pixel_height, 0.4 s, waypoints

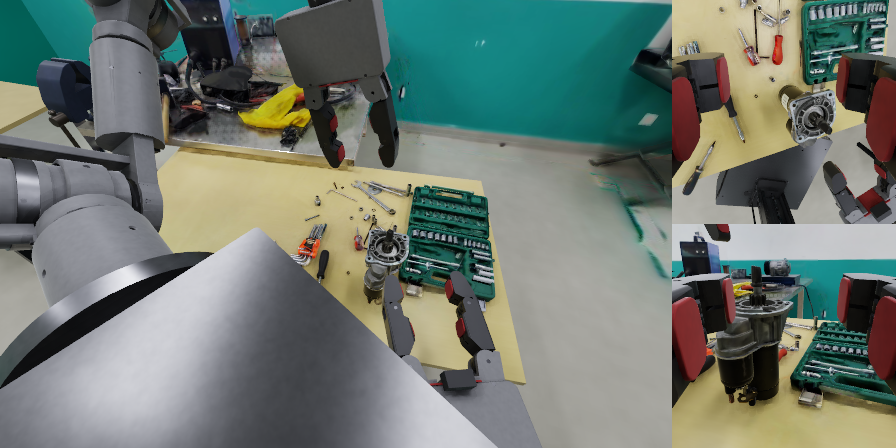R 161 489 281, -6 -3 100, 100 1 6, 106. L 57 383 539, 28 96 -8, 87 -29 -41, 106. Base. Head 46 48. Camera 690, 0 75 67, 100 0 0

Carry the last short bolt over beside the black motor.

R422285202500500500499 L331132314513529460499 B500500499
